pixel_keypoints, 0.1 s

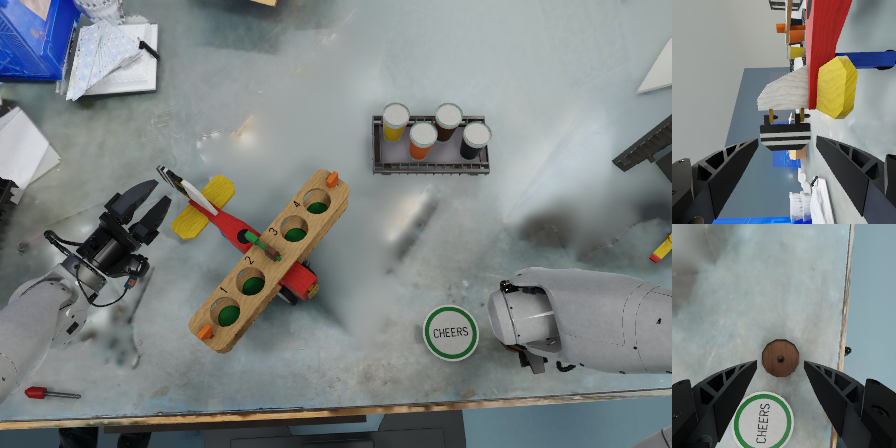R 314 187 950, 25 29 92, 17 92 -34, 59. L -310 -51 960, 60 -75 28, -1 34 94, 82. Camera 1026, 0 -34 -94

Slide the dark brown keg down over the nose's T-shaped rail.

R685648500673626501687697499 L274535498332474501313438495
